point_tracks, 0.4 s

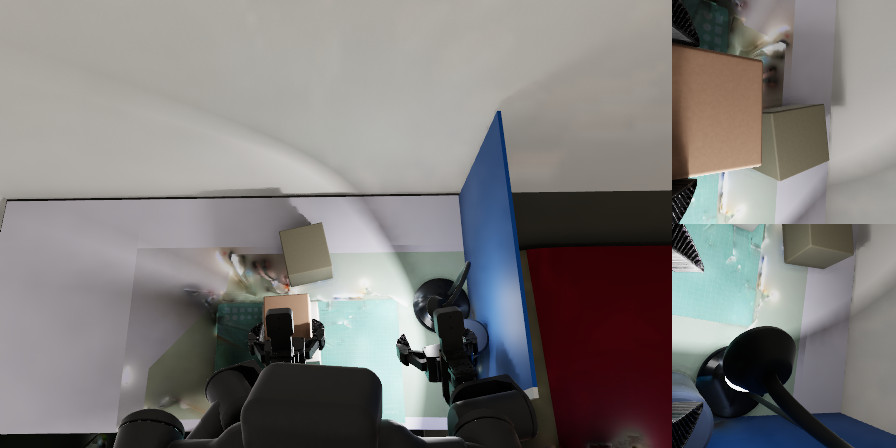R 197 231 1252, -10 -24 97, 99 -15 6, 105. L -106 219 1302, -4 -34 94, 100 -7 1, 105. Camera 1456, -1 -37 -93
0: (444.0, 358.7, 1.137)
1: (399.6, 337.4, 1.248)
2: (457.2, 328.1, 1.256)
10: (285.7, 352.7, 1.189)
11: (316.4, 320.9, 1.303)
12: (259.8, 324.9, 1.301)

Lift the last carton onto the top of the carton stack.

10: (284.2, 356.9, 1.145)
11: (316.1, 323.9, 1.259)
12: (257.6, 327.9, 1.257)
